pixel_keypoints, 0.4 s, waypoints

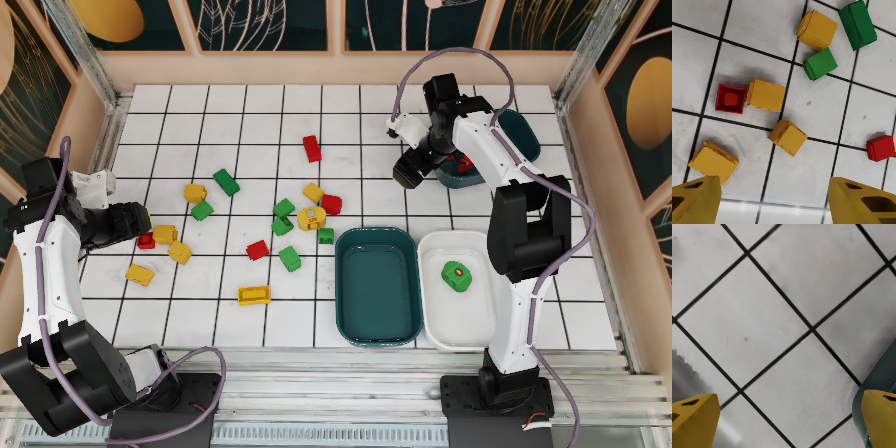R 164 -122 1037, -24 24 94, 65 -68 33, 71. L -383 5 908, 15 2 99, 95 -30 -13, 53. Camera 964, -1 -48 -88

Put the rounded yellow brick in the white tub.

R520420478495488471506428480 L252503500313495500276513500
